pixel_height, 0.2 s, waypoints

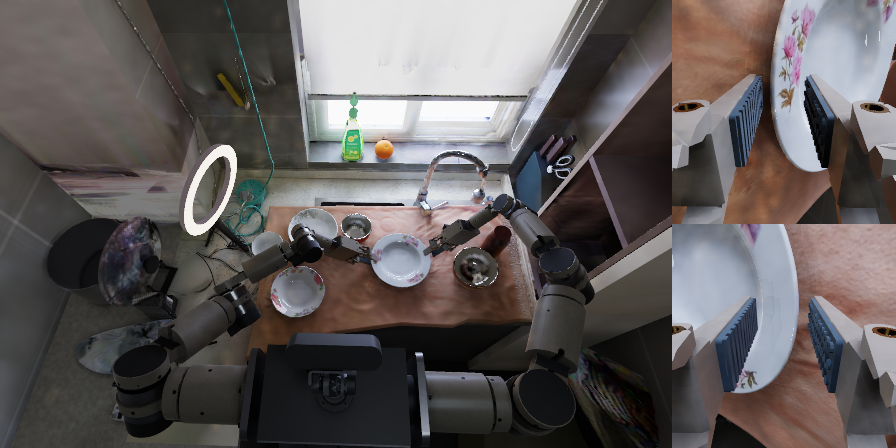R 306 1188 571, -49 87 -7, 86 50 12, 29. L 98 1201 551, 71 71 4, 70 -71 5, 24. Camera 1238, -2 87 50, 100 2 0

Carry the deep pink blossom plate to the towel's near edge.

R431253047500500500501 L371260037500500500499
